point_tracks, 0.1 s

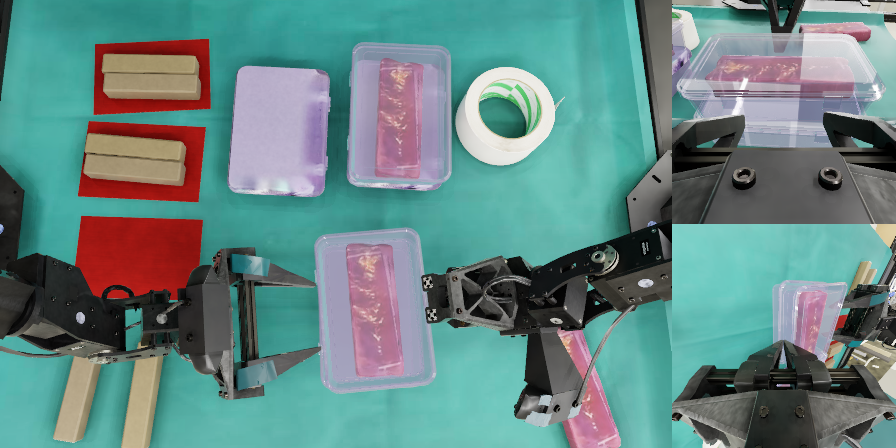R 107 87 615, -59 22 78, -80 -5 -60, 0. L -30 102 611, 93 -1 38, 9 97 -21, 64. Camera 680, 3 -21 -98
0: (525.8, 288.7, 0.522)
1: (439.2, 302.4, 0.621)
2: (426.6, 303.0, 0.609)
10: (197.1, 324.8, 0.566)
11: (311.8, 356.1, 0.602)
12: (305.5, 278.5, 0.620)

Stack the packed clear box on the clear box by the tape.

0: (521.2, 289.1, 0.523)
1: (435.6, 302.3, 0.622)
2: (422.8, 302.8, 0.610)
10: (202.6, 323.6, 0.568)
11: (316.5, 354.6, 0.604)
12: (309.9, 277.2, 0.622)
